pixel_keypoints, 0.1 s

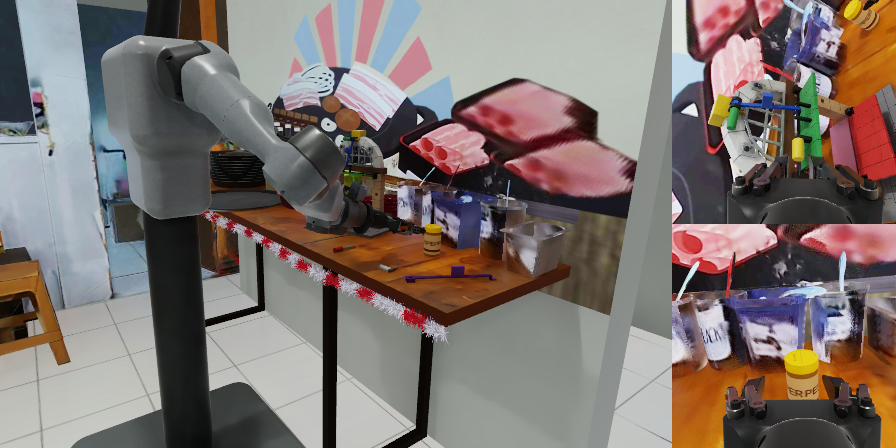R 216 9 1220, 81 15 57, 52 27 -81, 68. L -43 -212 1483, 91 36 20, -33 93 -16, 25. Camera 399, 1 -97 -25

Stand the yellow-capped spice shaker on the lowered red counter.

R551508497571510500595523495 L454384500484416499489394500
